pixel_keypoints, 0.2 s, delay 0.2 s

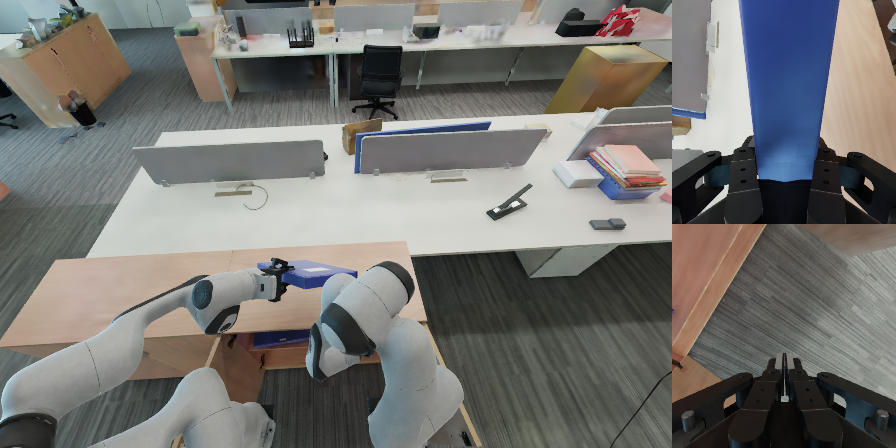R 11 547 1090, 6 76 65, 61 48 -62, 1. L -160 177 932, 50 2 86, -4 100 0, 35. Camera 1558, -2 -62 -78

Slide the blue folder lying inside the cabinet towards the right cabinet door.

R493697531495709534496711541 L423575522450573515451565516
